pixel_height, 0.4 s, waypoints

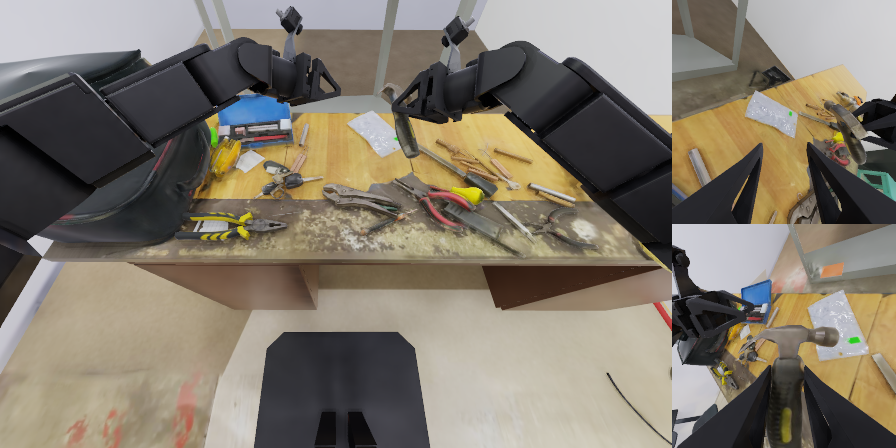R 130 265 410, -65 59 48, 76 52 40, 34. L -16 271 471, 77 49 40, 63 -50 -60, 50. Base. Camera 418, 0 87 50, 100 0 0

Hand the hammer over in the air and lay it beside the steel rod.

R409075204528477539466 L338077188519520467511 B500500500
